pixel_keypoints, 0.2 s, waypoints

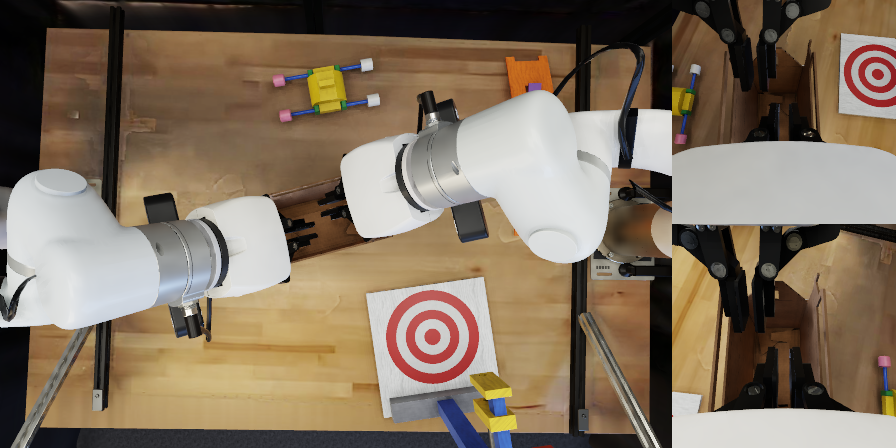R -5 -24 589, -61 17 77, -25 -97 1, 9. L -44 12 588, 61 -13 78, 25 97 -3, 8. Camera 860, 0 -3 -100

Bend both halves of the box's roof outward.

R556446578500486568497464568 L405535579471524569467502568
